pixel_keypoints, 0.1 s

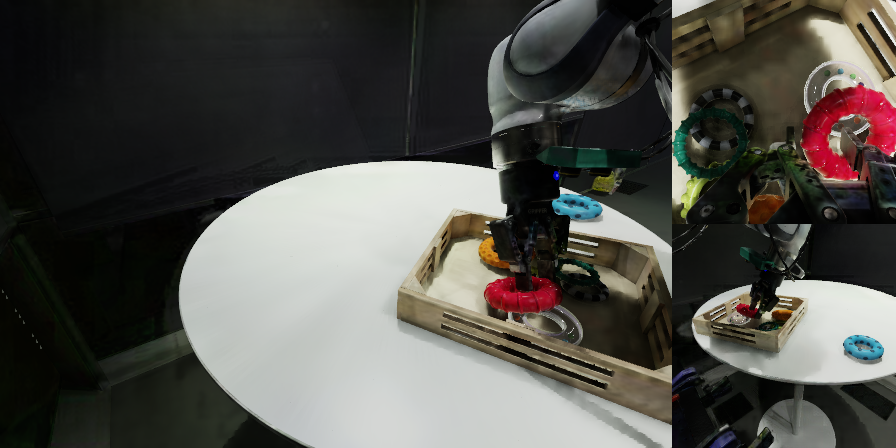R 289 82 467, 7 100 -2, -91 6 -40, 46. Camera 350, -5 -87 -48

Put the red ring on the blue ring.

R694467493713586497685594500
